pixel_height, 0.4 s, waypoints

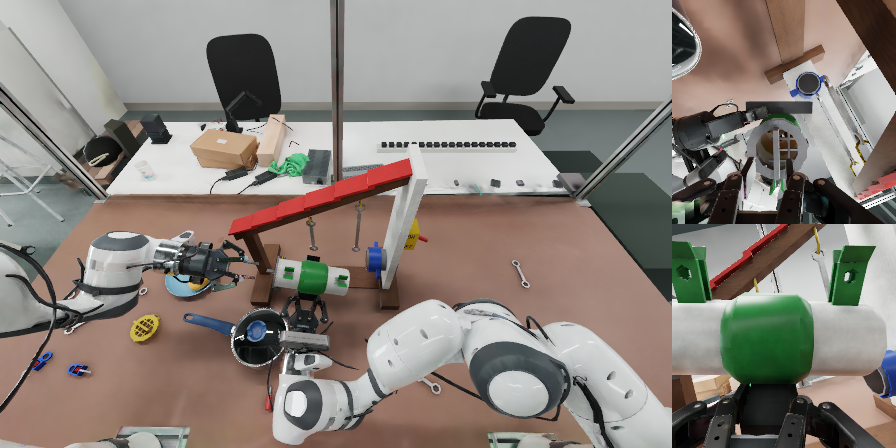R -85 726 337, 8 -14 99, 96 26 -4, 41. L -231 628 348, 96 27 -3, 15 -41 90, 32. Camera 930, 0 78 63, 100 0 0

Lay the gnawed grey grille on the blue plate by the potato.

R310290204501501496461 L259270297501499495499
